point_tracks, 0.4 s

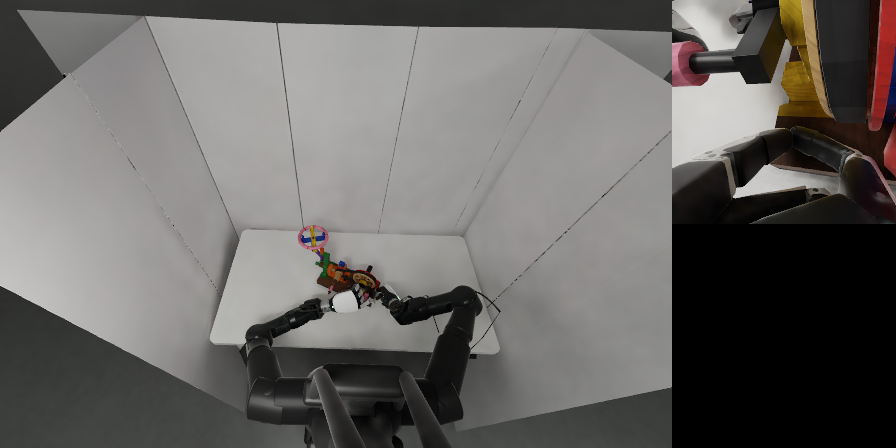R 143 338 1242, -79 42 45, 23 -48 85, 0, tips -3 146 169, -4 162 173, -9 119 109, -35 125 113, -59 129 105. L 124 306 1167, 68 -12 72, 71 -11 -69, 17, tips 7 131 179, 7 171 177, 12 121 112, 39 124 115, 64 129 106. Camera 1200, 1 -64 -77
0: (392.2, 292.0, 1.188)
1: (368.0, 301.9, 1.233)
2: (368.6, 298.7, 1.250)
3: (-0.003, 0.146, 0.169)
4: (-0.004, 0.162, 0.173)
5: (-0.009, 0.119, 0.109)
6: (-0.035, 0.125, 0.113)
7: (-0.059, 0.129, 0.105)
10: (346.9, 307.0, 1.080)
11: (369.3, 297.8, 1.154)
12: (362.2, 297.2, 1.180)
13: (0.007, 0.131, 0.179)
14: (0.007, 0.171, 0.177)
15: (0.012, 0.121, 0.112)
16: (0.039, 0.124, 0.115)
17: (0.064, 0.129, 0.106)

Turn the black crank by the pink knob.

0: (392.7, 293.9, 1.192)
1: (369.0, 304.3, 1.237)
2: (369.6, 301.1, 1.255)
5: (-0.009, 0.119, 0.108)
10: (346.8, 307.7, 1.083)
11: (367.4, 298.8, 1.163)
12: (363.6, 298.4, 1.177)
